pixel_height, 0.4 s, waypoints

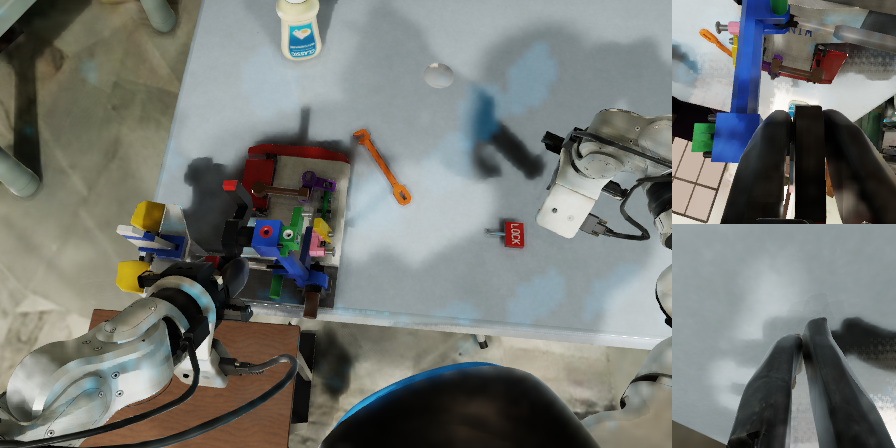R 305 627 299, 13 97 20, -88 2 48, 10. L -106 509 149, 24 73 64, -97 22 11, 12. Camera 661, 0 94 35, 100 0 0

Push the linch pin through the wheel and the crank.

R500115117515522540490 L232263152500500500488
